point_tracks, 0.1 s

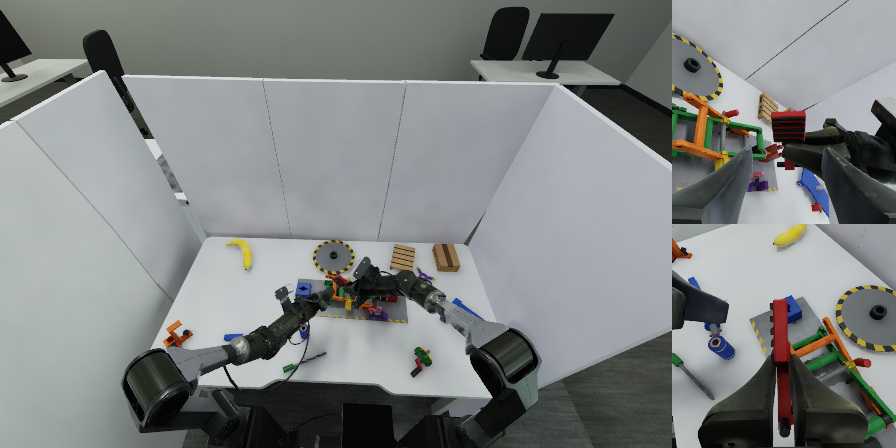R 39 198 845, -68 20 70, 49 -59 64, 10. L -32 204 801, 64 -38 67, 55 -38 -74, 56. Camera 944, 0 -68 -73
0: (378.8, 286.0, 0.761)
1: (346.2, 291.2, 0.836)
2: (350.5, 284.1, 0.855)
10: (295.0, 317.7, 0.721)
11: (332.1, 290.6, 0.773)
12: (318.8, 295.5, 0.829)

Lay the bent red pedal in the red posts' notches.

0: (378.8, 286.0, 0.760)
1: (346.9, 290.0, 0.839)
2: (349.8, 285.2, 0.851)
10: (297.6, 315.8, 0.726)
11: (334.0, 288.6, 0.778)
12: (321.0, 293.8, 0.834)
